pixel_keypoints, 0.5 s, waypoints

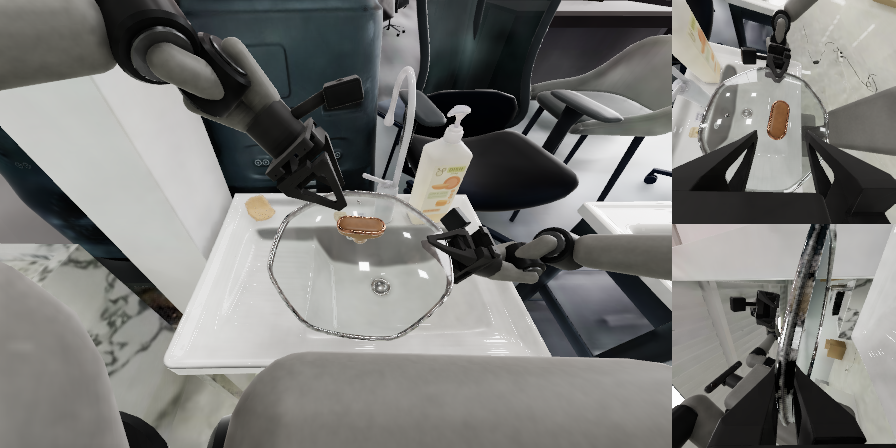R 160 33 435, -91 -29 -31, -42 61 67, 11. L 1 -46 360, 66 62 43, 2 56 -83, 60. Base. Camera 500, 0 -69 -72

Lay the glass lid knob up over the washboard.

R645555500598524509590533491 L455366508507498539510445524 B500500500
